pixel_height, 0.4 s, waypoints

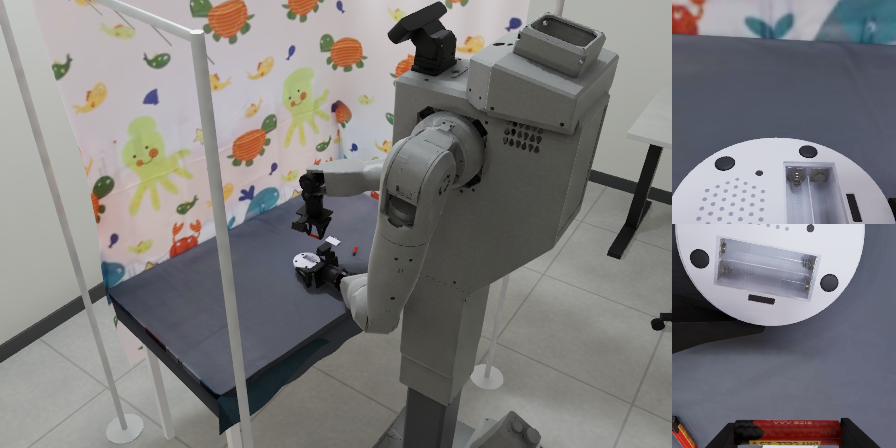R -68 1201 1696, 2 100 3, -86 0 51, 43. L -91 1271 1629, -71 11 69, 69 -2 72, 89. Base. Camera 1309, 0 56 83, 100 0 0

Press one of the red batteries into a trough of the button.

R310242103496515502493 L308263038500500500494 B500500500
